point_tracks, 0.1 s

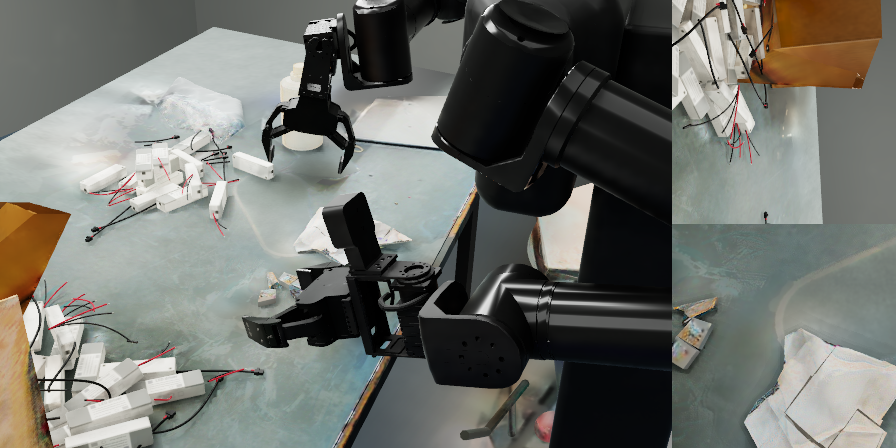R -50 -83 1294, -14 88 46, 99 16 0, 105. L -85 92 964, -83 1 56, 50 -42 76, 107. Camera 753, 0 -87 -49
0: (314.3, 100.9, 1.240)
1: (266.2, 165.7, 1.295)
2: (343.0, 178.3, 1.294)
10: (349.2, 306.0, 0.897)
11: (293.9, 276.5, 1.013)
12: (232.7, 328.7, 0.916)

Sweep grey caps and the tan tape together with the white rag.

0: (314.4, 98.2, 1.235)
1: (263.6, 162.4, 1.288)
2: (342.1, 177.2, 1.288)
